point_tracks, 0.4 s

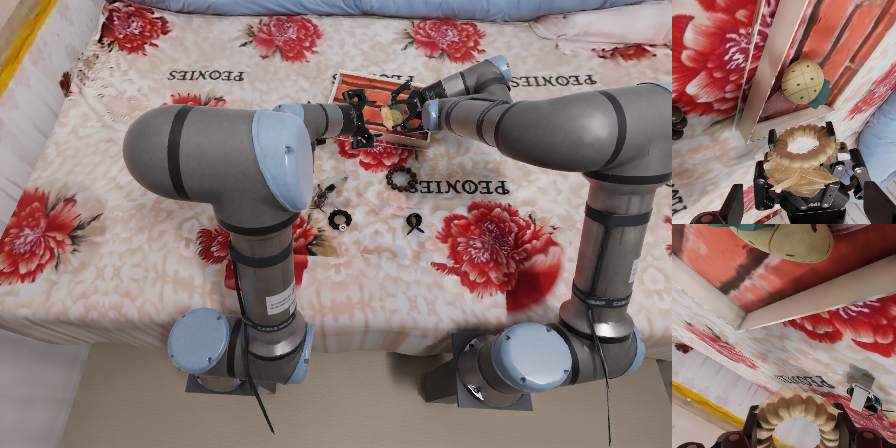R 141 -293 1069, -88 31 36, 35 94 6, 53. L 106 -275 1005, 69 -21 69, -18 -98 -11, 82. Camera 932, 0 -46 -89
0: (428.2, 101.2, 1.026)
1: (382.1, 106.9, 1.067)
2: (391.0, 131.7, 1.071)
10: (345.6, 120.3, 0.922)
11: (373.2, 99.7, 0.999)
12: (379.8, 138.9, 1.011)

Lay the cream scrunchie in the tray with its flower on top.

0: (430.8, 65.1, 1.040)
1: (392.5, 89.3, 1.108)
2: (406.1, 104.1, 1.114)
10: (333.0, 129.7, 0.897)
11: (346.9, 129.8, 1.014)
12: (358.3, 155.0, 0.997)
